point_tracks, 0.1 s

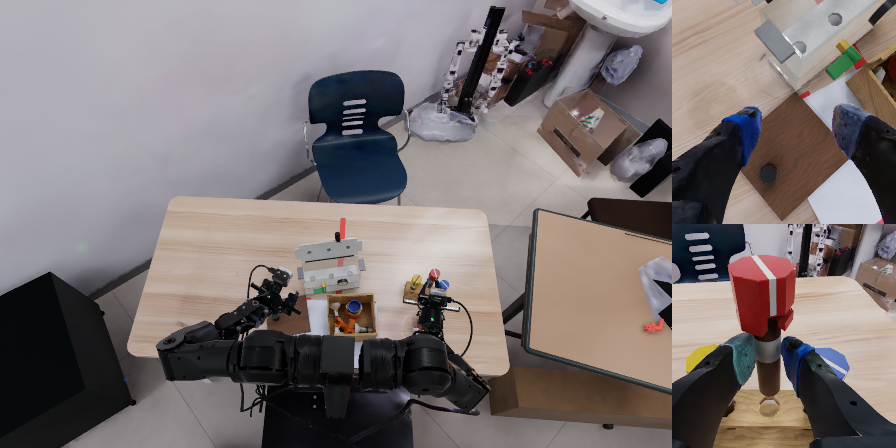R 297 175 1271, 17 -79 59, 99 14 -9, 16. L -139 194 1227, 35 -17 92, 87 43 -25, 45. Camera 1324, 1 -50 -86
0: (431.1, 316.8, 1.200)
1: (426.4, 280.0, 1.273)
2: (438.3, 281.9, 1.269)
10: (269.0, 303.4, 1.116)
11: (298.5, 294.6, 1.218)
12: (280.0, 284.2, 1.235)

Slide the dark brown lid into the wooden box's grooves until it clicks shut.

0: (430.6, 316.3, 1.205)
1: (428.5, 279.8, 1.276)
2: (435.7, 281.0, 1.274)
10: (269.0, 303.4, 1.116)
11: (298.6, 294.7, 1.218)
12: (279.8, 284.1, 1.235)
